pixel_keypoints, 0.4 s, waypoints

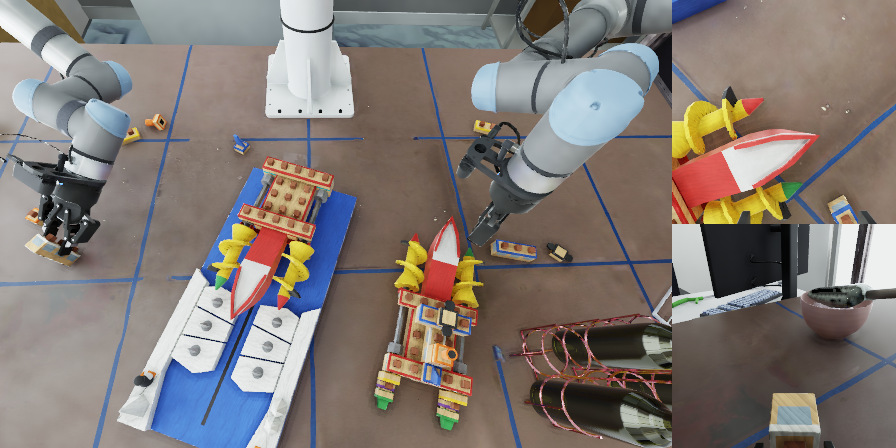R -605 46 663, -46 88 12, -86 -48 17, 49. L 295 3 618, 1 44 90, 64 -69 34, 87. Camera 705, 5 -42 -91

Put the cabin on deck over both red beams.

R242458500235544499211519501 L743480585701485579703554564
